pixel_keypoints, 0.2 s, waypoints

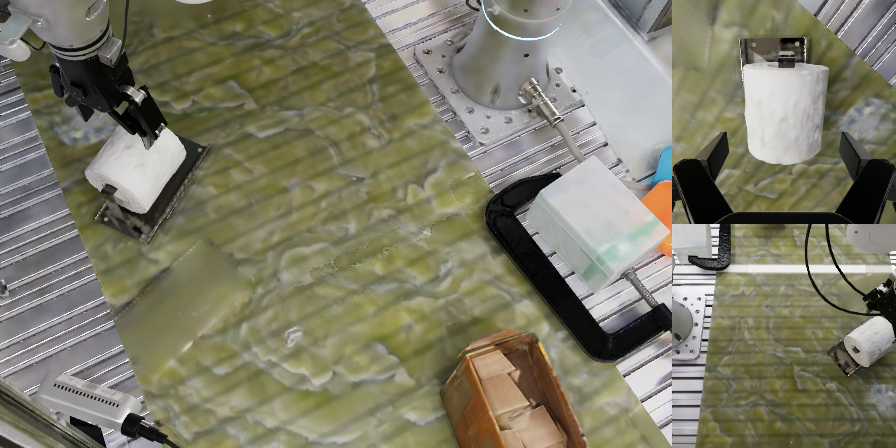R -293 -126 980, -3 44 90, -90 -40 16, 93. Camera 990, 3 -44 -90

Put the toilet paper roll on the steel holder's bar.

done
